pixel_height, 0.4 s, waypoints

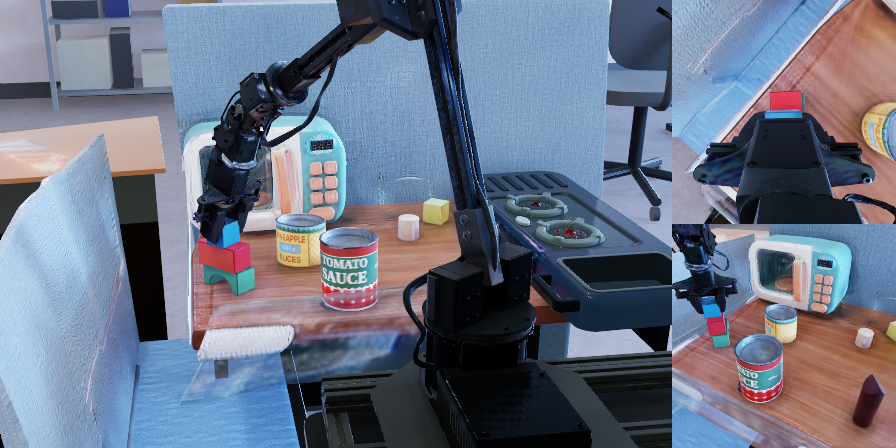R -138 361 974, -27 94 22, 63 0 77, 29. Camera 442, 0 35 94, 100 1 0

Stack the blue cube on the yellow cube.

R229192121499510499490
